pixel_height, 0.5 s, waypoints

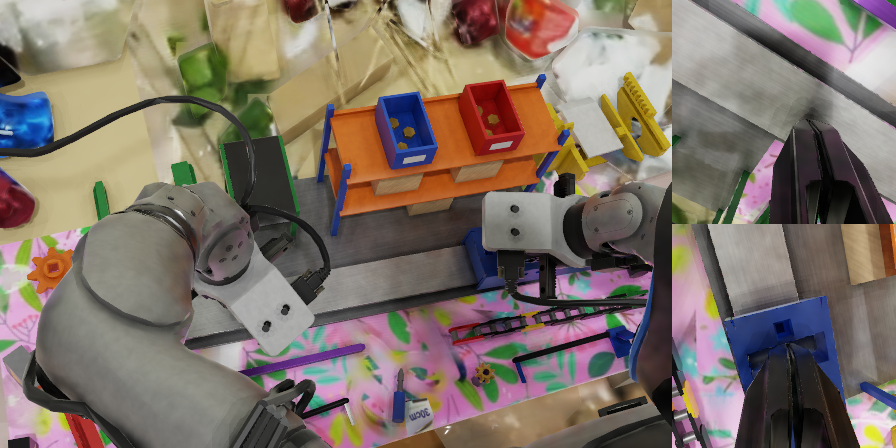R 233 675 321, -40 89 22, 1 -24 97, 0. L -26 689 263, 11 99 2, -72 10 -69, 0. Camera 715, 9 89 45, 100 -10 0

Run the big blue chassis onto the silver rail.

R495252041499497502500 L237300026500500500500
